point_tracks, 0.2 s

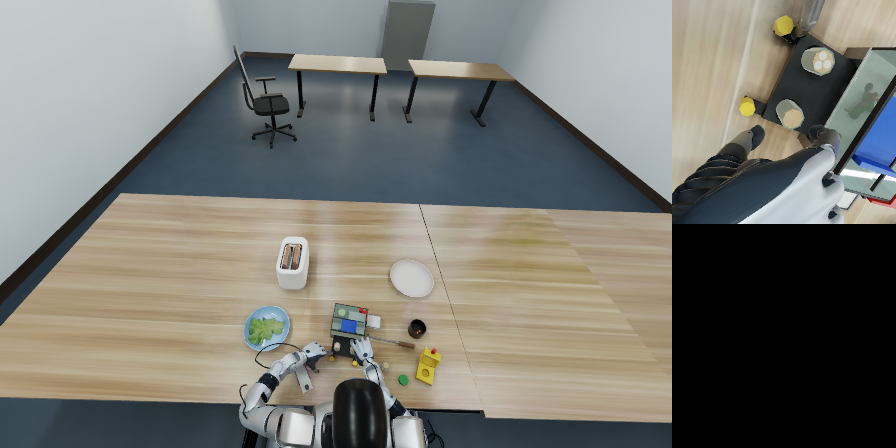R 81 500 1001, -11 50 86, -28 -85 45, 40, tips 9 72 136, 10 127 135, -5 80 89, -20 82 88, -33 86 82. L -54 558 1018, 33 83 45, 67 -54 51, 70, tips -11 59 136, -14 146 129, 7 81 87, 20 83 85, 34 87 79. Camera 1147, 3 -68 -74
0: (362.8, 348.3, 0.898)
1: (359.0, 358.9, 0.987)
2: (354.2, 342.5, 1.015)
3: (0.009, 0.072, 0.136)
4: (0.010, 0.127, 0.135)
5: (-0.005, 0.080, 0.089)
6: (-0.020, 0.082, 0.088)
7: (-0.033, 0.086, 0.082)
10: (311.5, 344.4, 0.964)
11: (330.3, 354.1, 1.041)
12: (314.7, 372.3, 0.995)
13: (-0.011, 0.059, 0.136)
14: (-0.014, 0.146, 0.129)
15: (0.007, 0.081, 0.087)
16: (0.020, 0.083, 0.085)
17: (0.034, 0.087, 0.079)

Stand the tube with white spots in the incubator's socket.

0: (353.4, 344.7, 0.907)
1: (350.9, 356.3, 0.995)
2: (345.8, 339.3, 1.024)
3: (0.009, 0.073, 0.136)
10: (311.5, 344.5, 0.964)
11: (330.5, 353.8, 1.041)
12: (314.5, 372.5, 0.994)
